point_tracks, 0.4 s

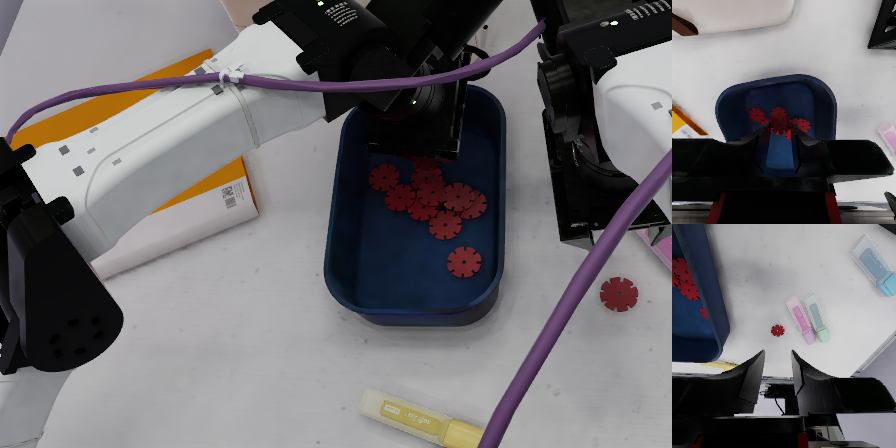R 226 4 625, 30 21 93, 95 -14 -28, 41. L 87 -76 753, 30 -2 95, 95 12 -30, 30. Camera 689, -27 -45 -85
0: (626.1, 193.0, 0.514)
1: (579.7, 234.7, 0.634)
2: (660.3, 224.3, 0.617)
10: (398.4, 133.4, 0.638)
11: (452.8, 147.2, 0.745)
12: (401.5, 142.2, 0.760)

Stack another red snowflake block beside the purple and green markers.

0: (572.3, 152.6, 0.495)
1: (531.4, 216.6, 0.612)
2: (605.9, 186.8, 0.603)
10: (203.1, 115.9, 0.611)
11: (292.5, 120.5, 0.714)
12: (254.5, 116.6, 0.729)
